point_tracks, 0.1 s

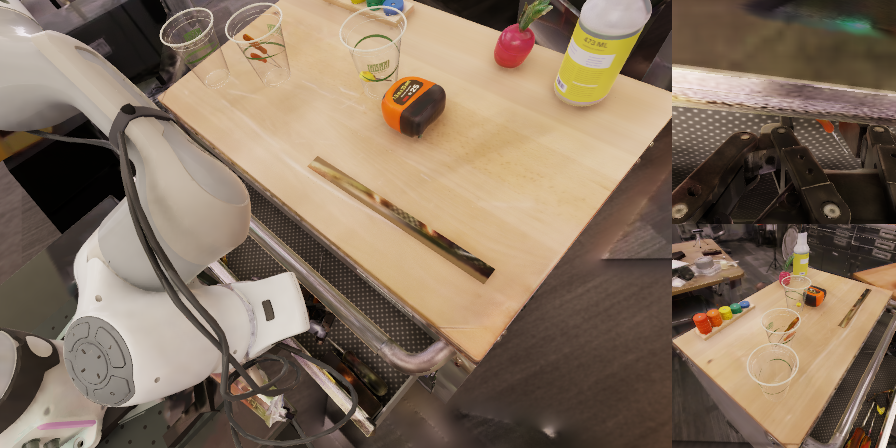R -31 118 592, 43 6 90, -81 -42 41, 39. Camera 451, -20 -46 -86
0: (270.4, 312.1, 0.484)
1: (331.4, 310.4, 0.580)
2: (301.3, 290.9, 0.604)

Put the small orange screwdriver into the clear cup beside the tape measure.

0: (269.4, 311.6, 0.485)
1: (330.6, 310.2, 0.580)
2: (300.0, 290.5, 0.605)
